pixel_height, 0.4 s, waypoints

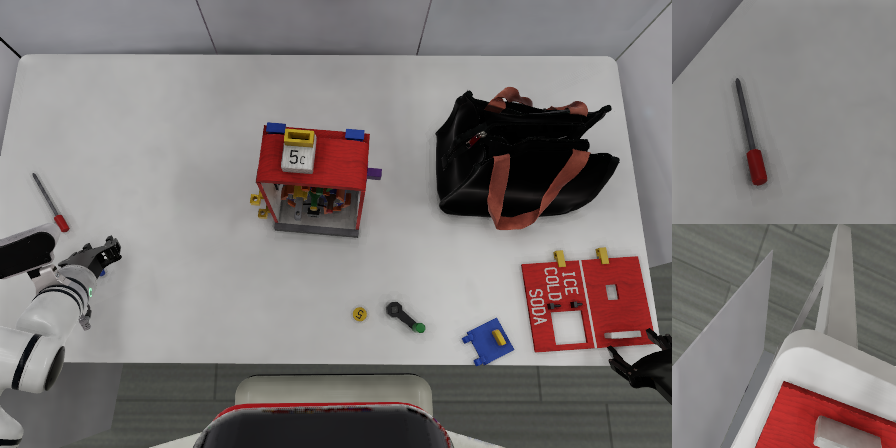R 474 815 11, -4 82 56, -88 23 -41, 59. L -396 804 171, -19 81 55, 94 -1 34, 32. Camera 866, 0 97 25, 100 0 0

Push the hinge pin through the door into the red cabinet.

R636351046516529525501 L075252028510468507499
